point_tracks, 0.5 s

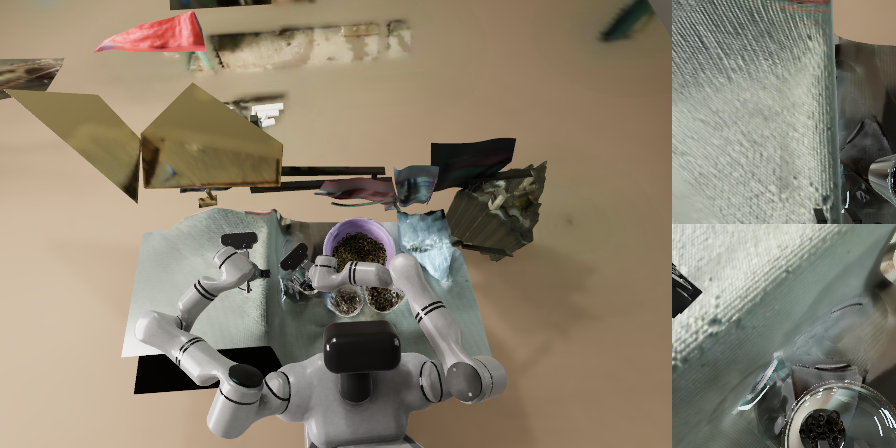R -94 187 1246, -21 21 96, 66 -69 30, 25. L -244 166 1158, 0 23 97, 100 -7 2, 21. Camera 1360, -1 -40 -92
0: (313.7, 276.3, 1.132)
1: (304.0, 283.8, 1.240)
2: (312.9, 274.1, 1.253)
10: (250.5, 272.4, 1.041)
11: (265.3, 275.8, 1.159)
12: (252.5, 276.7, 1.158)

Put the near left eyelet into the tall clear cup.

0: (316.8, 273.4, 1.085)
1: (306.5, 281.1, 1.194)
2: (315.8, 270.9, 1.207)
10: (250.6, 272.4, 1.041)
11: (265.5, 275.7, 1.159)
12: (252.4, 276.7, 1.158)
